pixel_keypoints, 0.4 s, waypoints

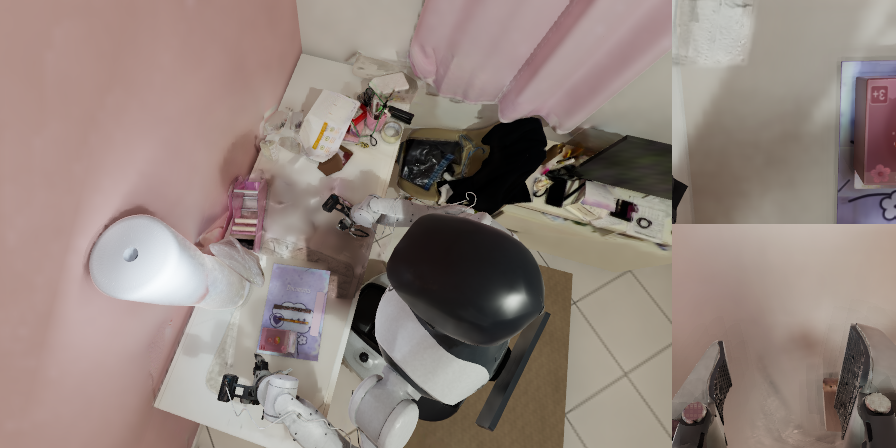R 26 -9 1263, -39 15 91, 56 -74 36, 59. L -275 502 995, -54 19 82, 14 -94 31, 119. Camera 1249, 0 -30 -96

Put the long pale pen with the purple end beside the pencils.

R536467497517483502528459497 L430741500422695499412761502
